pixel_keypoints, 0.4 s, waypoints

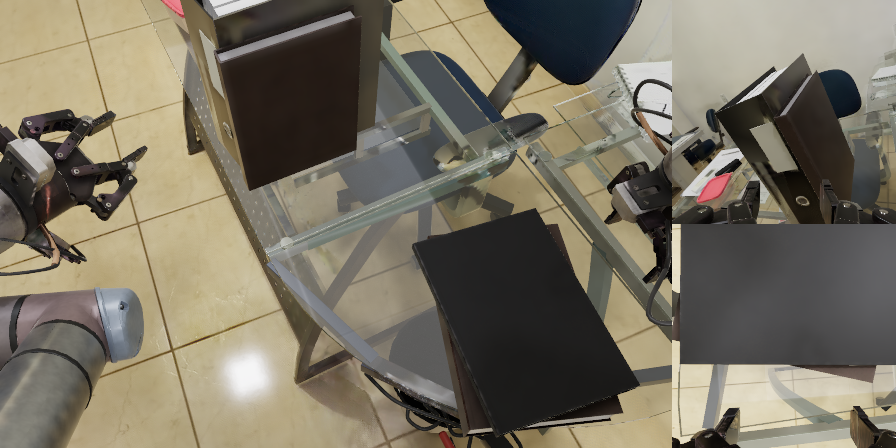R 396 34 794, 0 52 86, -30 -81 49, 87. L -263 -105 729, 47 -52 71, 68 73 9, 51. Camera 871, -1 -52 -86

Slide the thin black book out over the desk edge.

R810507578795622569753523567 L209441501310406501268339501
